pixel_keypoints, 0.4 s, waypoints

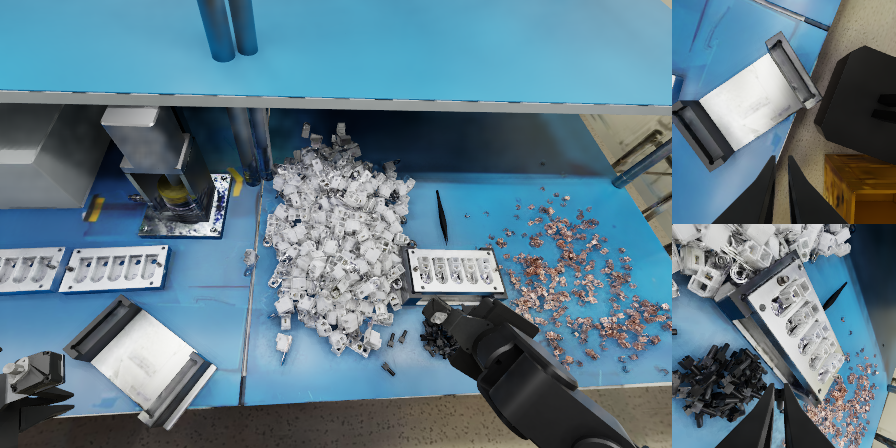R 199 135 476, 1 -21 98, 55 -82 -18, 7. L -306 199 343, 24 37 90, 41 80 -44, 9. Camera 553, 8 -50 -86

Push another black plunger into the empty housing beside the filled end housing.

R679695507628613494640601494 L102805500225790500225748500
